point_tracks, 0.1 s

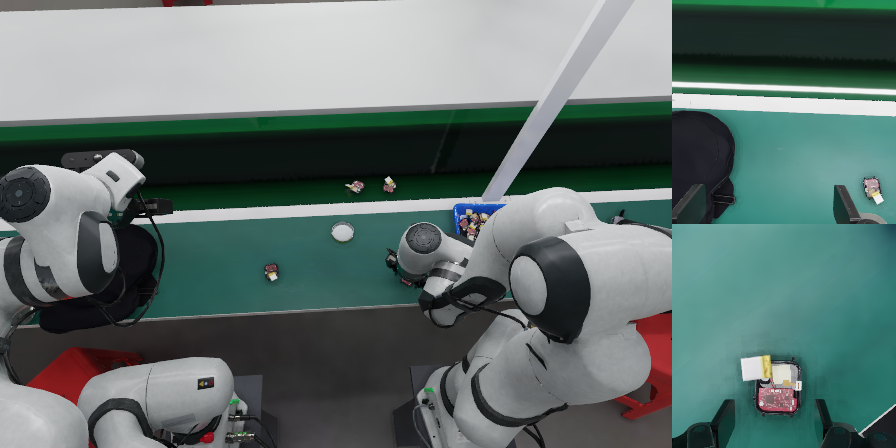R 200 153 1150, 7 35 93, 80 53 -26, 61. L -395 -25 839, -5 2 100, 100 -8 5, 90. Camera 1113, 1 -48 -88
0: (411.6, 267.7, 1.038)
1: (395.2, 270.5, 1.160)
2: (419.7, 286.8, 1.139)
10: (114.9, 208.1, 0.719)
11: (170.7, 209.7, 0.842)
12: (116.2, 213.8, 0.836)

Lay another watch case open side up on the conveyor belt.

0: (410.8, 269.3, 1.054)
1: (395.7, 271.7, 1.177)
2: (419.6, 288.2, 1.154)
